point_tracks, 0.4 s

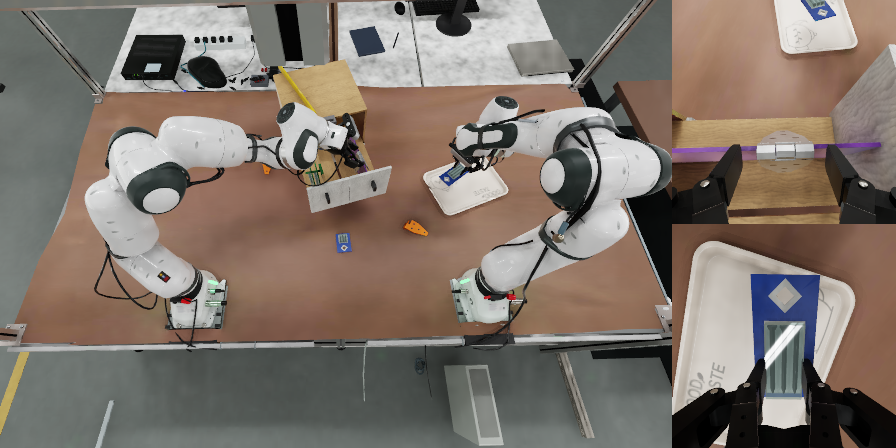R 494 -220 1274, -5 42 91, -62 -73 30, 34. L 80 -242 1141, 62 19 76, 25 87 -42, 70. Camera 1192, -2 -41 -91
0: (472.9, 150.1, 1.165)
1: (464.7, 173.5, 1.266)
2: (454.7, 164.4, 1.282)
10: (337.6, 143.8, 1.050)
11: (362.0, 166.5, 1.121)
12: (354.9, 146.8, 1.160)

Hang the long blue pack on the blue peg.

0: (464.8, 135.9, 1.069)
1: (450.1, 159.3, 1.174)
2: (446.4, 155.4, 1.180)
10: (326.7, 125.7, 0.926)
11: (354.2, 154.4, 1.002)
12: (344.0, 128.1, 1.043)
